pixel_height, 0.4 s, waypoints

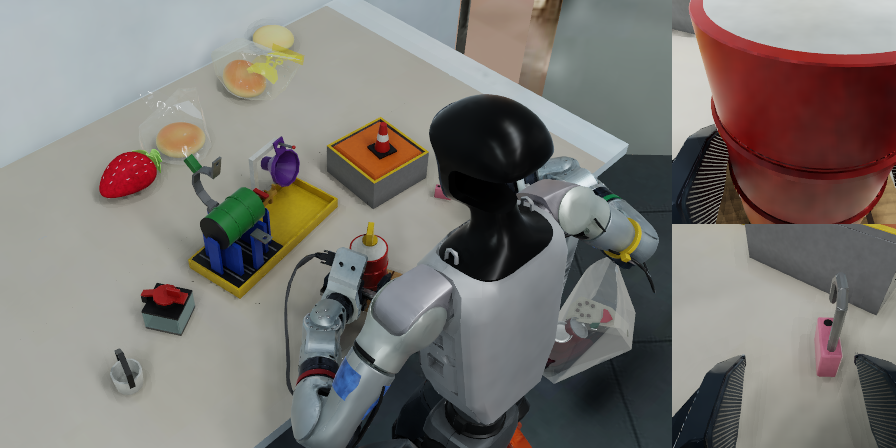R 236 1037 1101, -90 37 21, 23 1 97, 49. L 53 1039 905, 46 21 86, 88 -2 -47, 65. Camera 1089, 0 72 70, 100 0 0

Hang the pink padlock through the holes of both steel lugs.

R472186044499502499501 L370272047499500499487
